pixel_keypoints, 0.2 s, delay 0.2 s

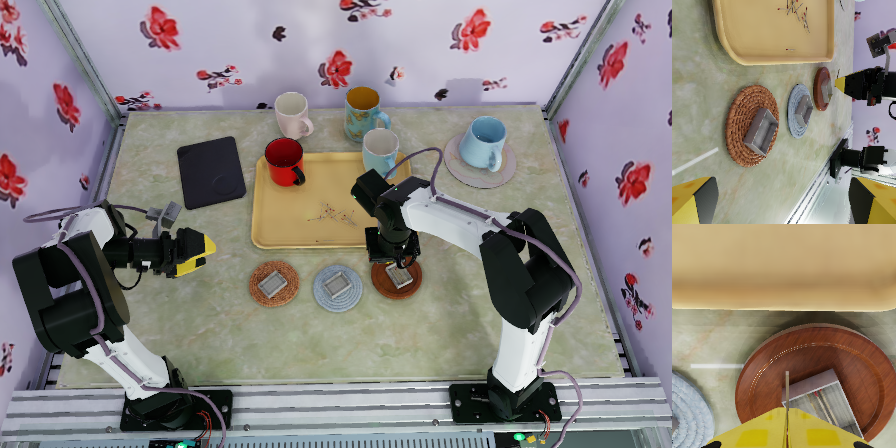R 109 71 1002, 0 44 90, 100 -6 2, 0. L -257 60 936, 85 6 52, 49 -40 -77, 68. Camera 955, 0 -51 -86

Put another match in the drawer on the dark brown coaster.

R574529478558563481565559484 L304544500376533497363558502
